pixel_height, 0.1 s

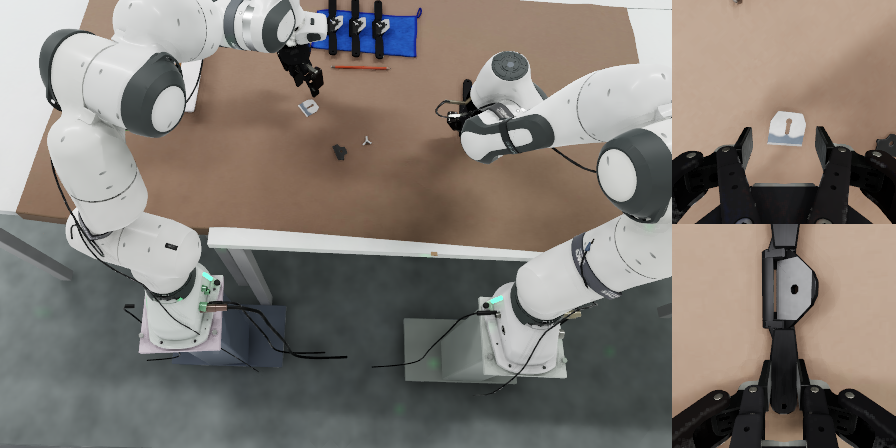R 349 1098 703, 2 98 20, 99 0 -12, 24. L -66 1056 807, 18 98 -11, 69 -21 -70, 60. Camera 1114, 1 93 37, 100 -1 0

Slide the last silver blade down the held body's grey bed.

R467132016500500500476 L309094050511516515501
